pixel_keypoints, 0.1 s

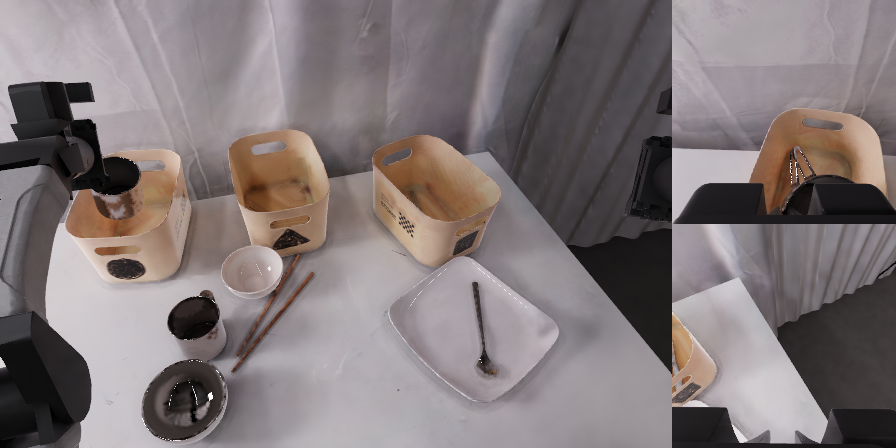R 428 -15 636, 20 -4 98, 96 20 -19, 21. L -408 -73 741, -34 -19 92, 94 -16 31, 6. Camera 703, 0 -70 -72

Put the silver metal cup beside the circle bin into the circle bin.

R845487500781480501816488499 L252471575272458565260459567
